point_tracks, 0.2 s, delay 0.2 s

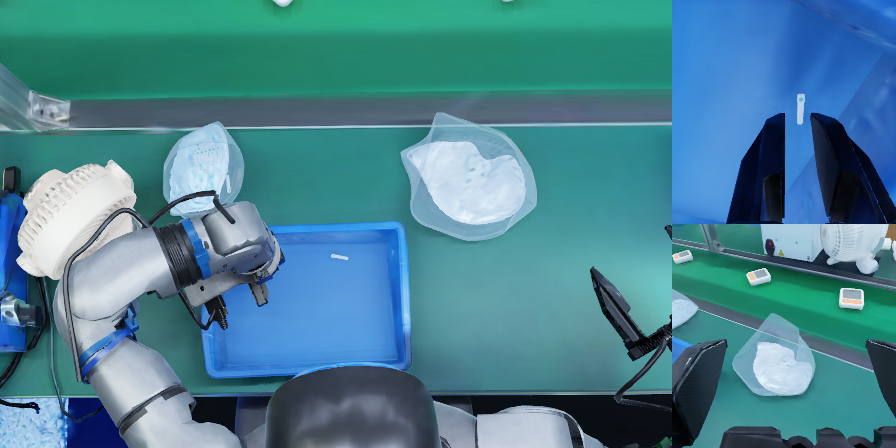R 283 31 711, -47 -77 44, 88 -45 14, 82. L -93 53 946, 1 20 98, -42 -89 18, 14. Camera 971, 0 -19 -98
0: (725.6, 365.8, 0.658)
1: (592.1, 282.1, 0.704)
2: (681.7, 232.1, 0.718)
10: (250.4, 250.7, 0.829)
11: (256.0, 254.3, 0.950)
12: (267.1, 279.0, 0.943)

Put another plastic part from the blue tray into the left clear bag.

0: (725.5, 365.8, 0.658)
1: (592.0, 282.2, 0.704)
2: (681.5, 232.1, 0.718)
10: (251.1, 252.1, 0.846)
11: (256.1, 255.0, 0.967)
12: (267.0, 279.8, 0.961)
